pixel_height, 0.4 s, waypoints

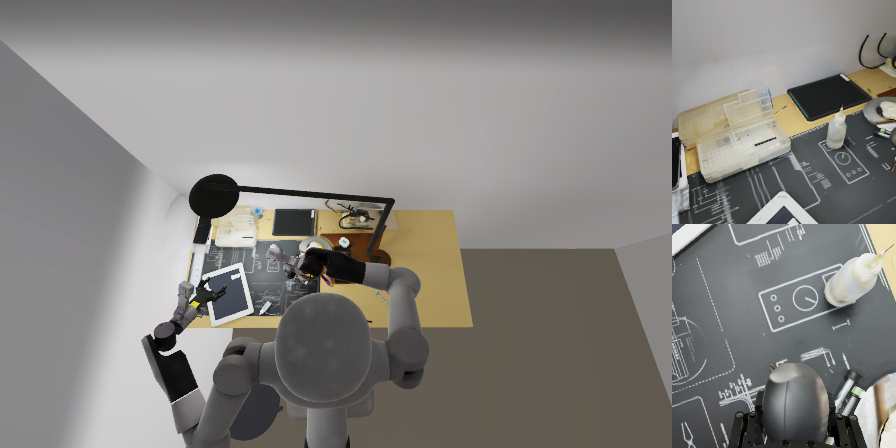R -179 1235 252, -39 91 15, 36 0 93, 49. L -465 1138 169, 30 58 76, 92 2 -38, 69. Camera 1312, 1 94 35, 100 -1 0

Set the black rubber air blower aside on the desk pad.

R298290054499499500497
